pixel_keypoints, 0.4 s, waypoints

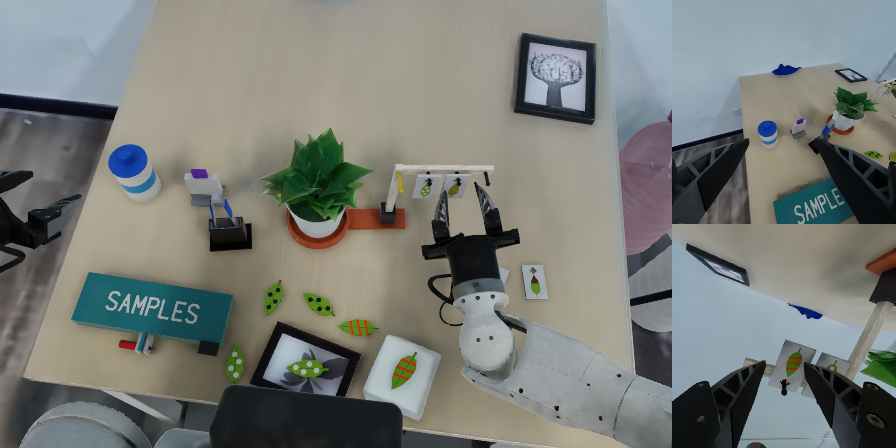R 200 -49 939, -5 -90 44, -95 18 25, 46. L -393 -45 802, 39 -40 83, 89 41 -21, 80. Camera 988, 0 -43 -90

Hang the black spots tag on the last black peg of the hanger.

R641599474648486476609496475
